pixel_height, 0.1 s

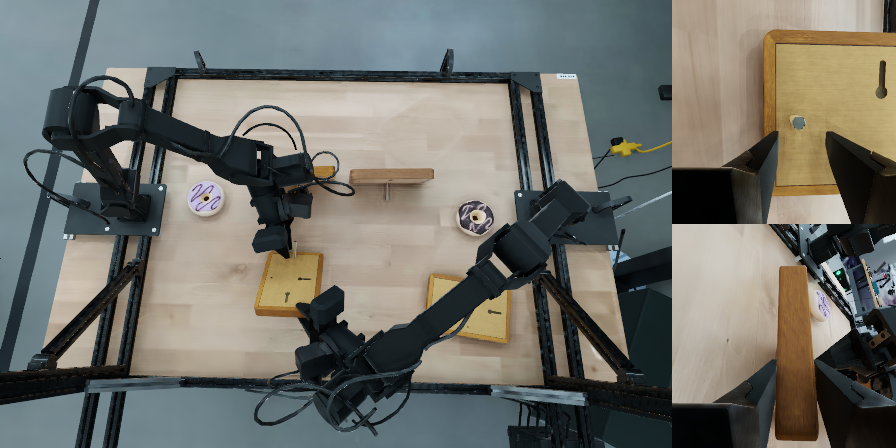R -71 775 72, -71 43 57, 2 -79 62, 21. L -112 834 206, 25 71 -66, -3 -67 -74, 29. Camera 884, -1 95 30, 100 1 0

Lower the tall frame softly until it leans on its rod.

R302311109500500500479 L281249057500500500501
